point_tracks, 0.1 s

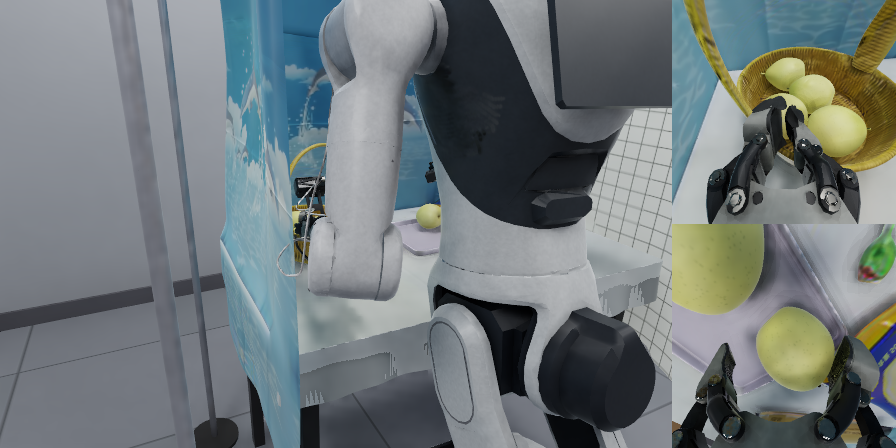R 365 -36 1407, -22 91 34, 22 -29 93, 105. L -69 -4 1136, -31 -19 93, 95 -10 30, 0. Camera 507, 0 -94 -35
0: (469.1, 174.4, 1.367)
1: (456.8, 217.8, 1.349)
2: (456.0, 206.7, 1.465)
10: (321.7, 232.4, 1.024)
11: (311.8, 222.0, 1.139)
12: (303.9, 222.8, 1.133)

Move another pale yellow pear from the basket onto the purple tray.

0: (471.0, 160.8, 1.353)
1: (458.2, 204.4, 1.337)
2: (457.3, 194.0, 1.453)
10: (321.7, 233.5, 1.024)
11: (311.8, 223.3, 1.139)
12: (303.9, 224.1, 1.133)
